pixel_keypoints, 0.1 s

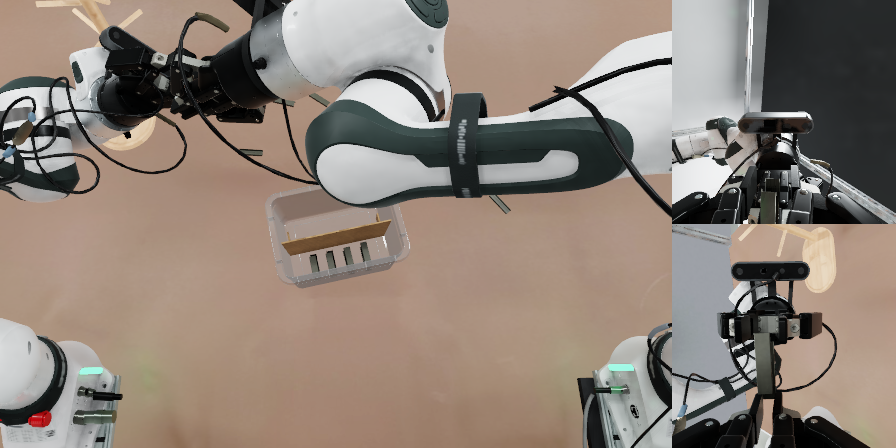R -190 -146 681, -74 15 65, 66 35 67, 13. L -197 -205 711, 74 -13 -66, -65 -35 -67, 32. Camera 1037, -1 -36 -93

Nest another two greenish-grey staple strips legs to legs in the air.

R410279500343320507357332494 L302321492333268495365297492
